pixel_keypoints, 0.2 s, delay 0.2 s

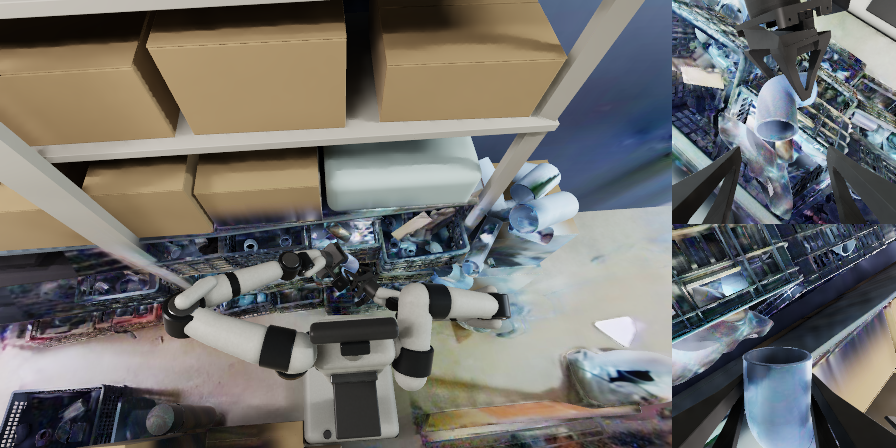R 54 165 1269, -66 -56 50, -72 29 -63, 46. L 4 126 1162, 42 16 89, -73 65 23, 67. Camera 2209, -2 -47 -88

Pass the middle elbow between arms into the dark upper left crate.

R537600500516566487512569509 L486552501492570502513542500
